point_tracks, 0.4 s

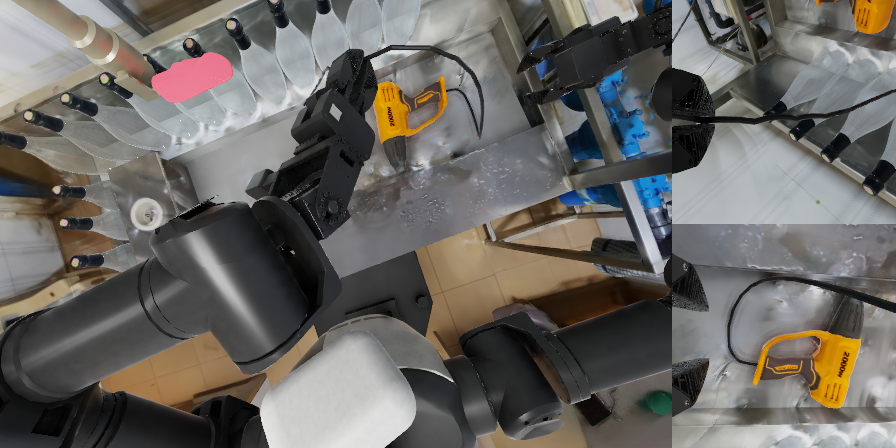R 381 -284 614, -21 -11 97, -42 -89 -19, 41. L 35 -222 414, 26 -86 44, -67 -49 -55, 5. Camera 921, -9 -1 -100
0: (584.7, 58.0, 0.497)
1: (529.5, 97.7, 0.620)
2: (520.4, 68.0, 0.608)
10: (338.5, 123.1, 0.361)
11: (355.5, 53.1, 0.407)
12: (367.1, 67.7, 0.421)

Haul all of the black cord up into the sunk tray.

0: (587.5, 56.1, 0.491)
1: (531.5, 96.0, 0.614)
2: (522.4, 65.6, 0.602)
10: (336.1, 119.1, 0.356)
11: (353.9, 49.1, 0.403)
12: (363.0, 61.1, 0.414)
